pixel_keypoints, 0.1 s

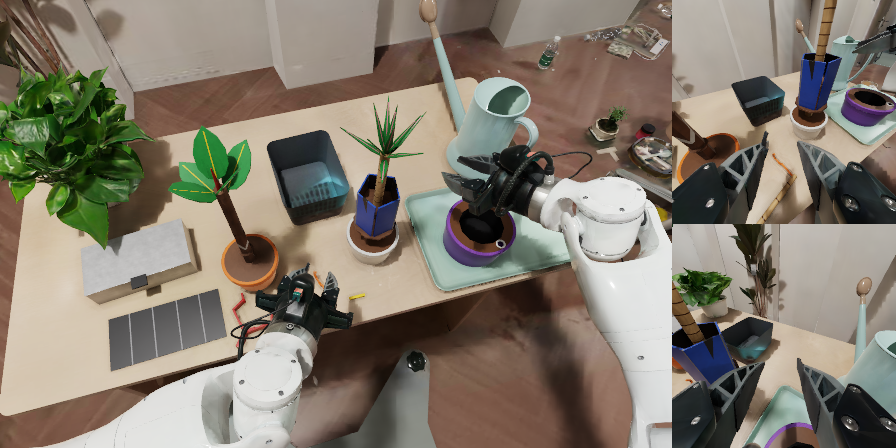R 219 -94 744, -63 -36 68, 72 -60 35, 39. L -32 88 696, 21 -46 86, 97 22 -12, 34. Camera 817, 0 -49 -87

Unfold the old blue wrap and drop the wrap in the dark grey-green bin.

R676445499600442487618407494 L478625483514562484480550486
